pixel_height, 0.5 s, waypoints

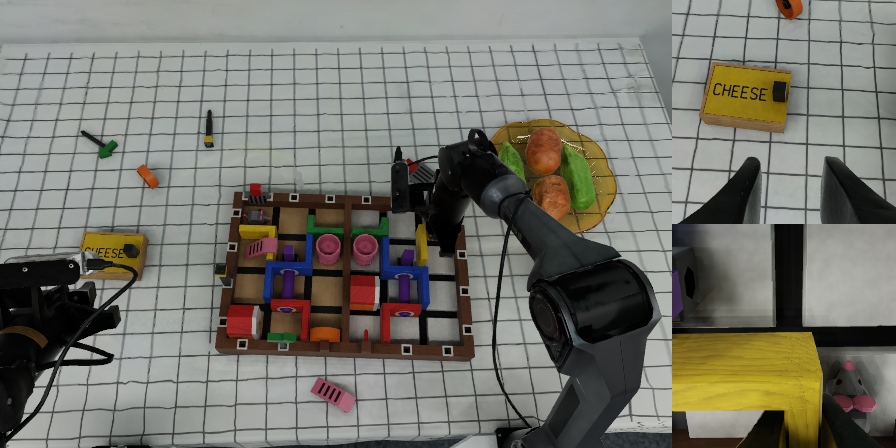R 181 802 359, 0 100 1, 2 -1 100, 12. L -311 631 194, -5 74 67, 100 0 8, 24. Camera 866, 2 91 42, 100 -2 0

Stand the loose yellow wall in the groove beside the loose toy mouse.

R436233058499501500488 L077294235500500500499
